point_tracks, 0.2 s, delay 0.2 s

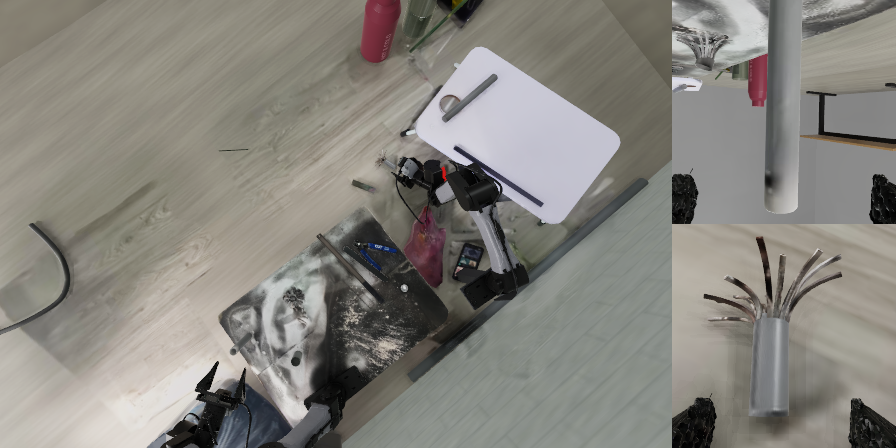R 255 -232 1314, -63 -49 61, 54 -84 -12, 63. L -294 404 896, 22 -83 51, -97 -24 3, 78. Camera 1330, 0 -7 -100
0: (421.8, 178.9, 1.241)
1: (392.8, 175.8, 1.319)
2: (404.3, 158.3, 1.309)
10: (211.8, 418.7, 0.834)
11: (213.2, 365.0, 0.897)
12: (247.0, 374.1, 0.894)

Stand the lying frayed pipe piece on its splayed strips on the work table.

0: (420.6, 180.5, 1.245)
1: (391.4, 177.7, 1.321)
2: (402.2, 159.9, 1.310)
10: (211.9, 418.8, 0.834)
11: (213.1, 365.0, 0.897)
12: (247.1, 374.0, 0.894)
